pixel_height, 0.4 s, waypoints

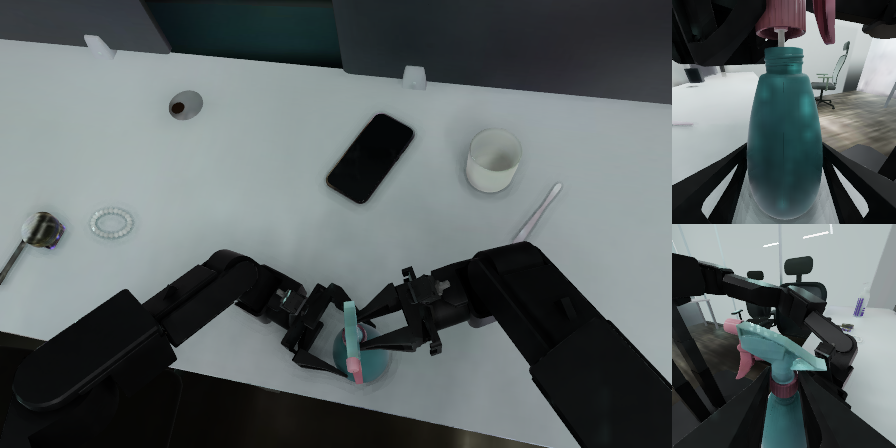R -51 669 134, -96 4 -29, -29 2 96, 30. L -66 782 136, 86 3 -52, -52 0 -86, 77. Camera 830, -11 92 39, 99 12 0

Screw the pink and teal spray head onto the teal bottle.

R357334159500500499470 L354349045500500500460
